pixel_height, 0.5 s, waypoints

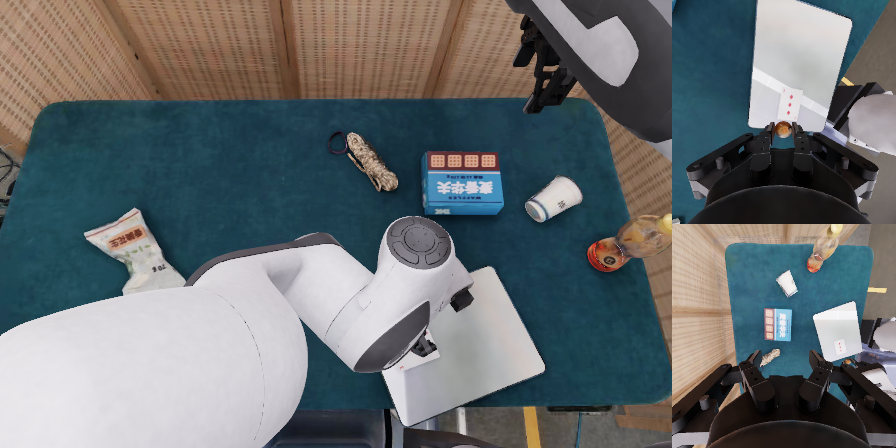R 260 477 405, 0 100 0, 1 0 -100, 74. L 104 743 103, 7 99 -14, 48 -16 -86, 28. Camera 868, -2 93 38, 100 2 0

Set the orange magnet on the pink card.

R528083391500500500501 L421345084496498502490
